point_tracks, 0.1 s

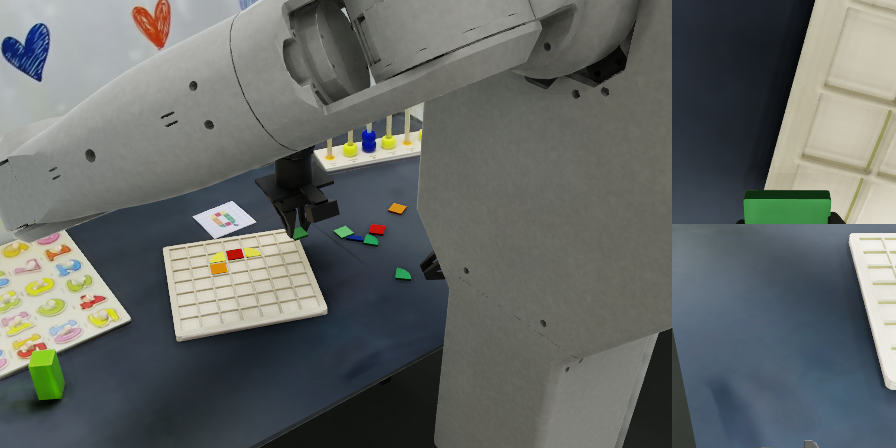R 127 60 1054, -91 42 -1, -26 -55 79, 10. L -62 6 1252, 1 81 59, -87 30 -39, 24. Camera 779, 0 -81 -58
0: (512.8, 231.1, 1.054)
1: (435.3, 275.6, 1.041)
2: (427.2, 262.1, 1.066)
10: (293.3, 163.0, 1.182)
11: (284.2, 231.9, 1.244)
12: (308.8, 223.6, 1.261)

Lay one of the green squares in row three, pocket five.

0: (512.8, 231.0, 1.054)
1: (435.4, 275.6, 1.042)
2: (427.3, 262.0, 1.066)
10: (275.6, 165.1, 1.167)
11: (267.7, 233.5, 1.232)
12: (291.7, 227.4, 1.244)
